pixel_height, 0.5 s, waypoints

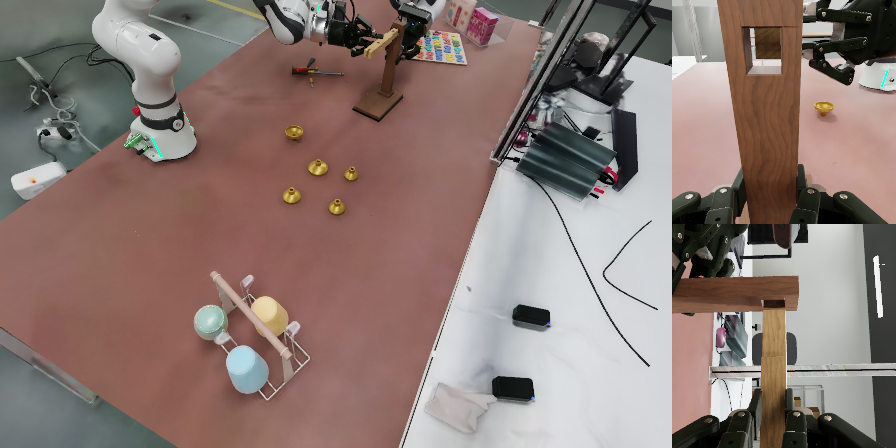R 184 590 1199, 98 0 -20, 0 -100 -1, 22. L 258 694 1281, -53 31 -79, -83 0 56, 42. Camera 859, 6 80 59, 100 -7 0

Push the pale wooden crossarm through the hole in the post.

R380041267499500501478 L392059165500500501459
